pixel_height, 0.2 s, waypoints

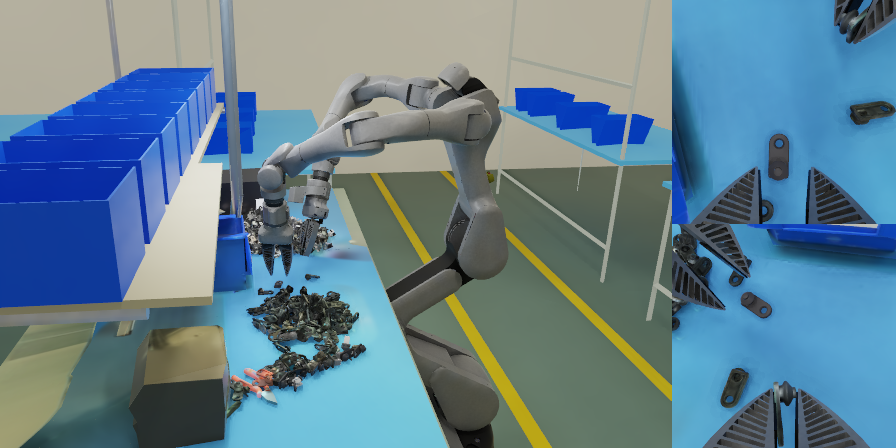R -101 774 1860, -20 90 -39, -50 25 83, 17. L -175 783 1729, 1 98 18, 100 1 -9, 39. Camera 841, 0 34 94, 100 0 0

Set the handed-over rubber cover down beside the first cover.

R307253062501500500486 L277271057495502500501
